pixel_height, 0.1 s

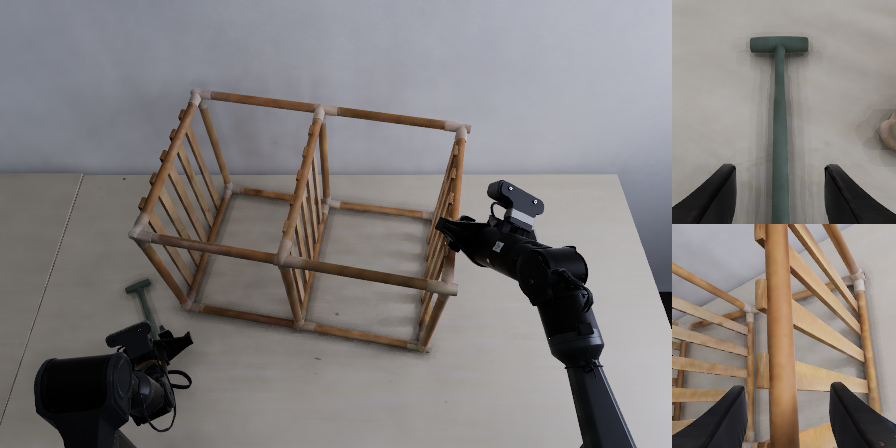R 194 708 410, -27 72 65, 86 47 -17, 44. L -401 1011 344, -34 60 72, 91 1 43, 46. Camera 1056, -1 85 52, 100 1 0

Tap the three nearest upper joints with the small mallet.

R459231347500500500501 L149334043502498501499
